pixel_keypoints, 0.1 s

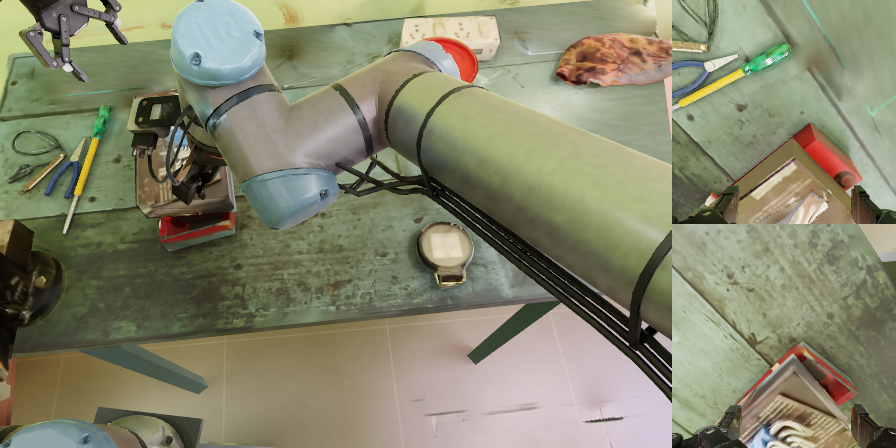R -169 -77 678, -24 23 94, -57 75 -33, 88. L -378 -266 777, 33 56 76, 52 -78 35, 88. Camera 760, -4 -43 -90

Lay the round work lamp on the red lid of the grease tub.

R384369500406383499359458501 L217160504295232502252293504
